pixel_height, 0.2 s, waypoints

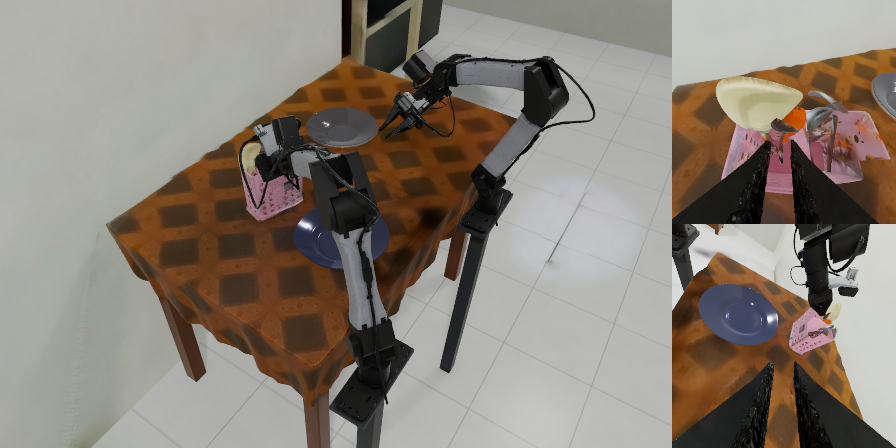R 125 763 1164, -76 46 -46, -65 -52 55, 23. L -188 825 1105, -50 57 65, 79 -1 62, 23. Camera 983, 0 68 73, 100 0 0

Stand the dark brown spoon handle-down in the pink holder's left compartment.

R386132220500500500501 L264165159500499500501
